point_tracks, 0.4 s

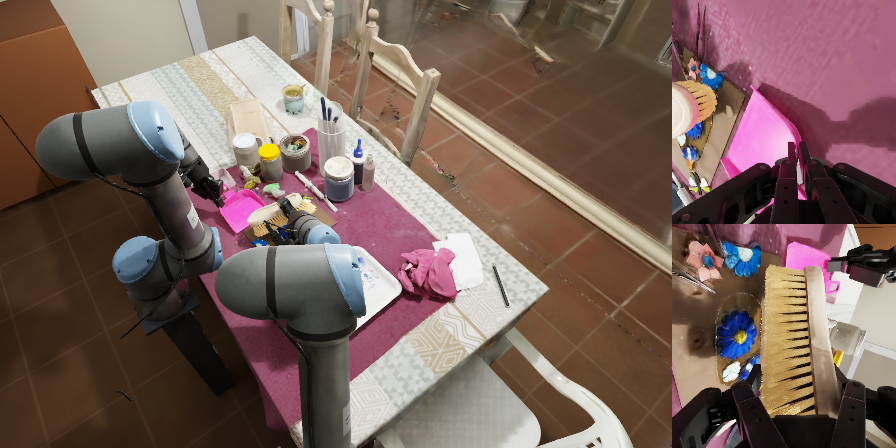R -146 -33 1256, -40 -26 88, -48 -76 -44, 68. L -379 -67 1364, 40 72 56, -85 7 52, 6. Camera 1082, 0 -62 -79
0: (300.5, 223.3, 1.151)
1: (295.2, 224.1, 1.275)
2: (279.6, 201.7, 1.237)
10: (198.5, 174.5, 1.297)
11: (217.1, 204.0, 1.371)
12: (222.8, 203.2, 1.357)

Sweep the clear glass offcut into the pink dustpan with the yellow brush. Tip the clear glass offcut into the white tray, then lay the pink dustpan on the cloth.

0: (296.3, 225.1, 1.145)
1: (289.0, 220.7, 1.262)
2: (280.4, 208.2, 1.241)
10: (199.5, 175.9, 1.297)
11: (218.7, 205.1, 1.370)
12: (223.1, 204.5, 1.360)
